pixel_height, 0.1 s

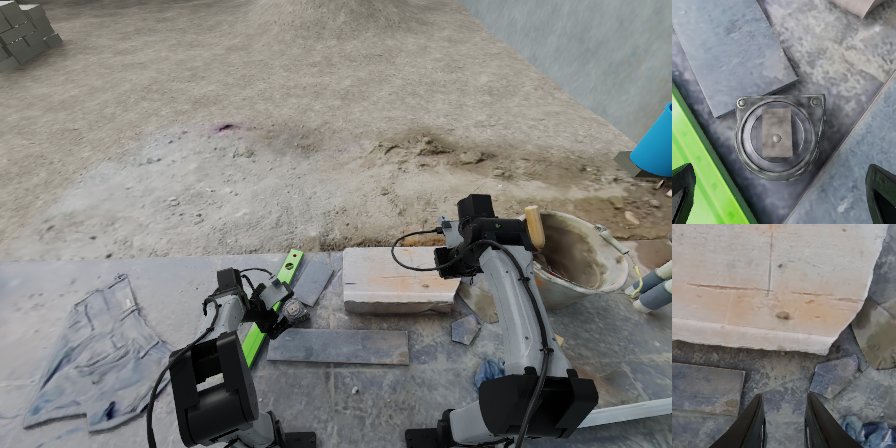R 259 614 381, -3 95 32, 99 -1 11, 24. L -171 792 362, 50 78 37, 61 -2 -79, 98. Camera 868, -1 75 66, 100 2 0

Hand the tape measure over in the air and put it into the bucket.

R437276260502496500501 L282310075500500500501
